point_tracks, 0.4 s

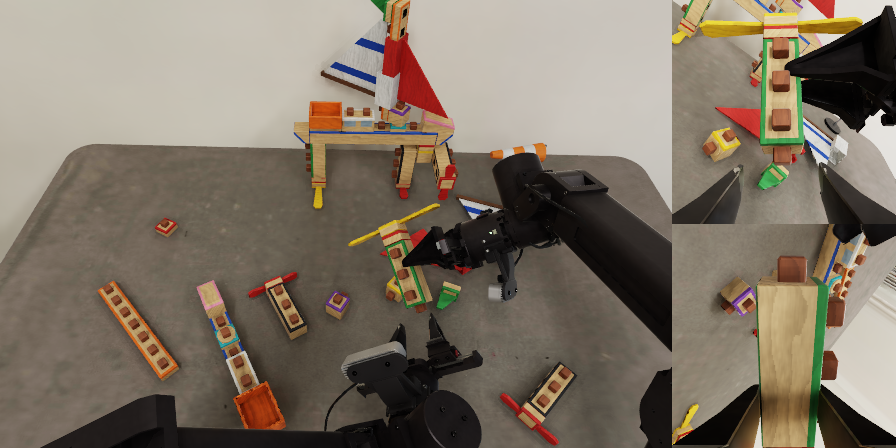R 115 54 658, -80 34 49, -54 -5 -84, 32. L 113 143 615, 17 -61 78, 79 -39 -47, 45. Camera 716, 1 -65 -76
0: (492.6, 233.8, 0.600)
1: (420.2, 260.3, 0.680)
2: (406.6, 260.8, 0.637)
10: (414.9, 407.8, 0.521)
11: (439.0, 320.7, 0.599)
12: (397.4, 333.7, 0.630)

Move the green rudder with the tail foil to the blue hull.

0: (492.7, 233.7, 0.600)
1: (416.3, 260.3, 0.667)
2: (411.0, 260.6, 0.650)
10: (416.8, 388.8, 0.540)
11: (439.8, 306.2, 0.617)
12: (399.2, 319.5, 0.649)
